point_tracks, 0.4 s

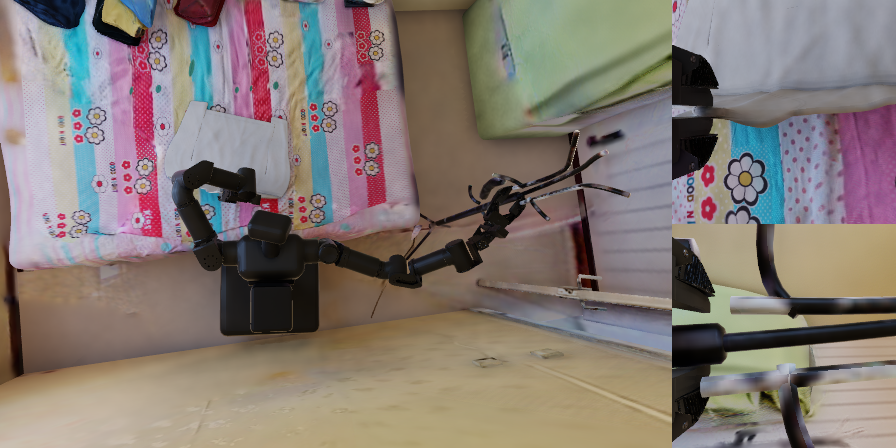R 711 -125 1671, 59 -80 -4, 80 59 9, 47. L -547 -152 2030, -53 -12 84, -19 98 3, 9. Camera 2223, 15 -8 -98
0: (498.1, 216.6, 1.676)
1: (510.2, 187.0, 1.668)
2: (523.2, 197.1, 1.674)
10: (229.5, 193.8, 1.929)
11: (220.9, 195.2, 2.030)
12: (222.0, 189.2, 2.029)

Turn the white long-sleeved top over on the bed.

0: (497.6, 215.6, 1.675)
1: (513.8, 189.3, 1.669)
2: (517.8, 192.3, 1.671)
10: (229.5, 193.8, 1.929)
11: (221.1, 194.3, 2.030)
12: (221.8, 190.1, 2.030)
